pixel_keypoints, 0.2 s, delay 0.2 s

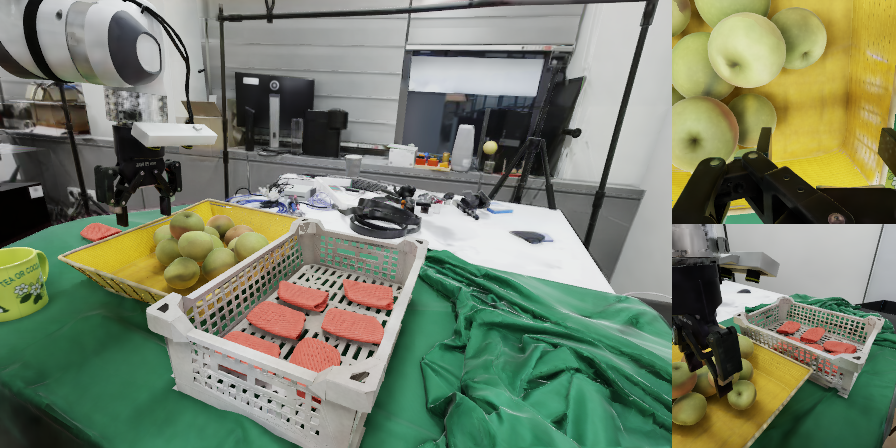R -347 -9 596, -11 94 32, -41 25 -88, 80. Camera 357, 5 -94 -34

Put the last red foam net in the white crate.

R292388577323473570270489572
